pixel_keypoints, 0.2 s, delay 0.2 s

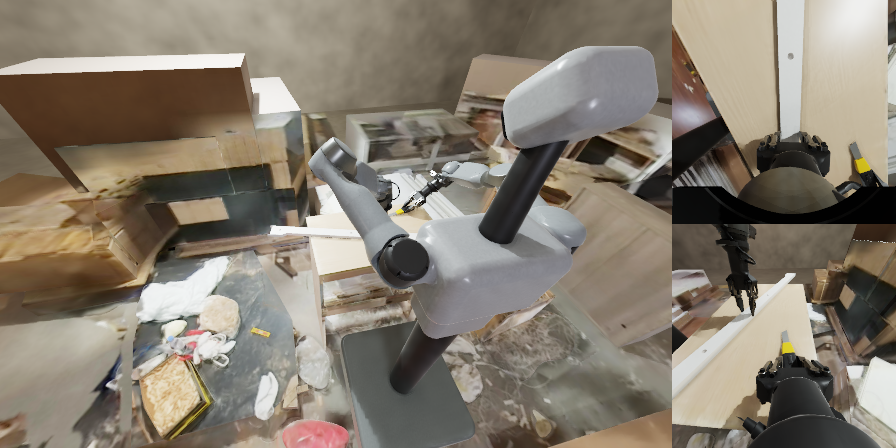R 379 -81 1342, -71 64 29, -30 -65 69, 34. L 238 52 1194, 20 73 66, 7 -68 73, 44. Camera 867, 1 -73 -68

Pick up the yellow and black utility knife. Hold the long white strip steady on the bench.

R587453495571478504569474486 L546486491547511479548515506
